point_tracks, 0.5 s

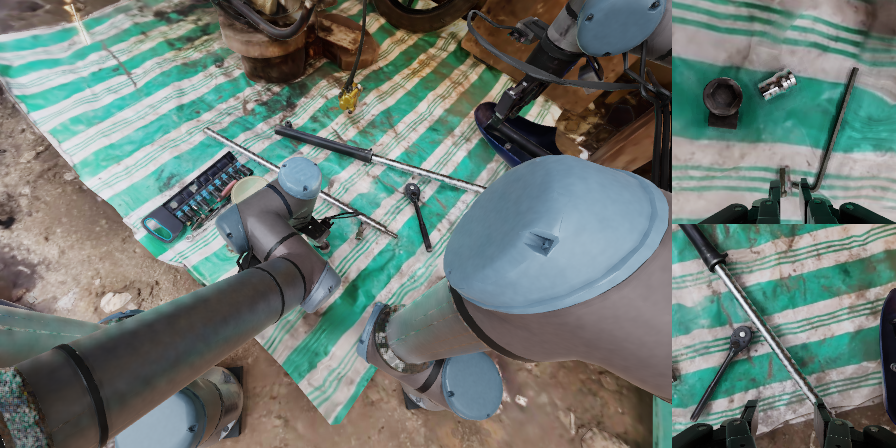R 389 -246 629, -7 42 91, 84 -47 28, 48. L -130 44 744, -23 41 88, -57 68 -46, 18. Camera 766, 7 -42 -91
0: (544.9, 68.2, 0.520)
1: (495.3, 122.3, 0.619)
2: (515.0, 111.7, 0.638)
10: (292.1, 222.2, 0.638)
11: (283.7, 245.4, 0.735)
12: (292.7, 235.5, 0.753)

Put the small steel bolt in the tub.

0: (544.8, 68.2, 0.520)
1: (495.2, 122.4, 0.619)
2: (515.0, 111.7, 0.638)
10: (292.2, 224.1, 0.648)
11: (283.8, 246.8, 0.745)
12: (292.7, 237.0, 0.763)
